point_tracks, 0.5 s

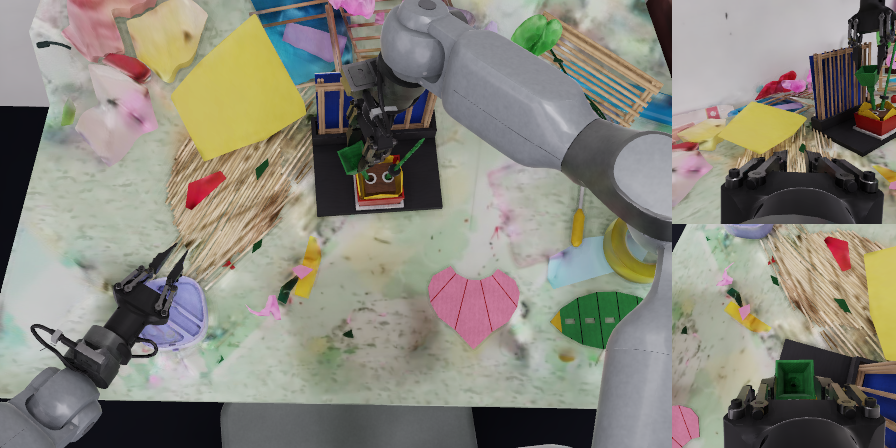R 31 -106 1233, -23 42 88, -36 -88 32, 43. L -243 43 1213, 44 -73 52, 86 51 -1, 21. Camera 1326, 0 -28 -96
0: (377.0, 115.8, 1.127)
1: (363.4, 173.9, 1.223)
2: (348.7, 140.2, 1.243)
10: (134.5, 312.9, 1.150)
11: (190.3, 258.4, 1.213)
12: (167.8, 245.0, 1.213)

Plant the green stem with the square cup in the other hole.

0: (378.4, 118.1, 1.140)
1: (364.1, 171.7, 1.238)
2: (353.2, 145.1, 1.254)
10: (134.5, 312.9, 1.150)
11: (190.5, 258.5, 1.213)
12: (167.2, 244.7, 1.213)
